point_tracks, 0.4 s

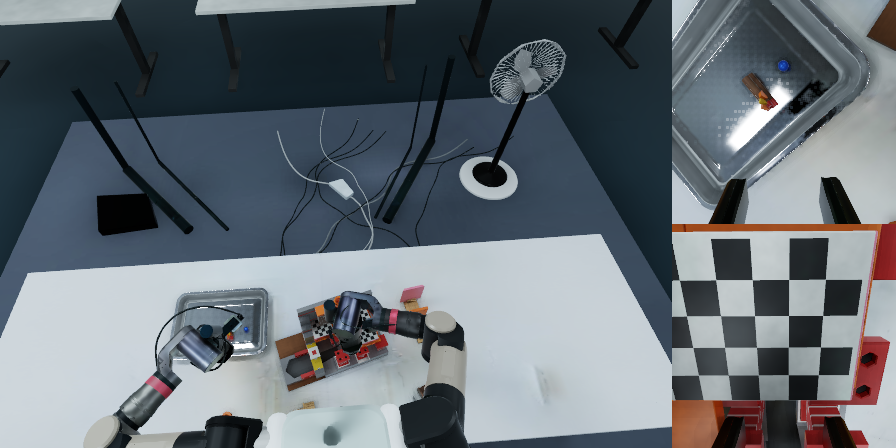R 41 395 1337, 3 57 82, 34 76 -55, 47. L -371 385 1272, -2 25 97, 76 63 -15, 45. Camera 1426, -2 -57 -82
0: (347.7, 328.1, 1.239)
1: (344.6, 331.8, 1.356)
2: (351.6, 350.2, 1.319)
10: (209.8, 345.4, 1.156)
11: (228.1, 350.7, 1.267)
12: (213.5, 336.9, 1.277)

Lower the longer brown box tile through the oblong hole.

0: (348.7, 327.8, 1.217)
1: (345.4, 331.4, 1.334)
2: (352.6, 350.4, 1.296)
10: (209.8, 345.5, 1.156)
11: (228.1, 350.8, 1.267)
12: (213.4, 336.9, 1.277)
